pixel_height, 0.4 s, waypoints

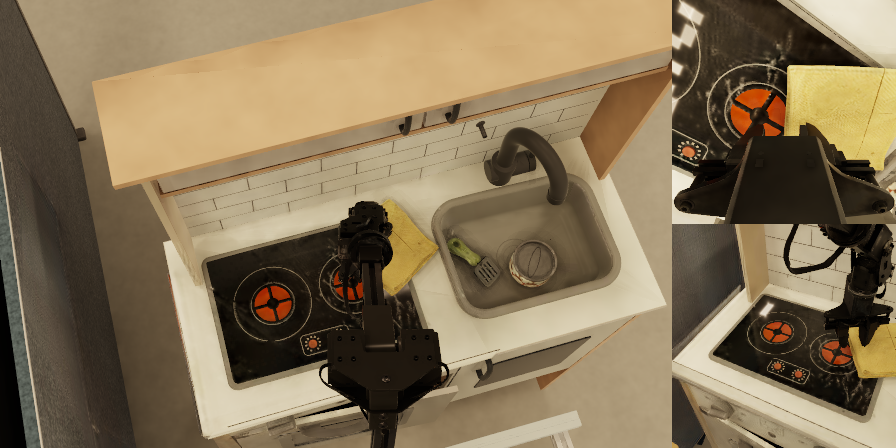R 39 1082 364, 0 100 0, 66 0 75, 28. Camera 1123, 0 93 36, 100 0 0

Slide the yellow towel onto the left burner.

R364268028500500500497
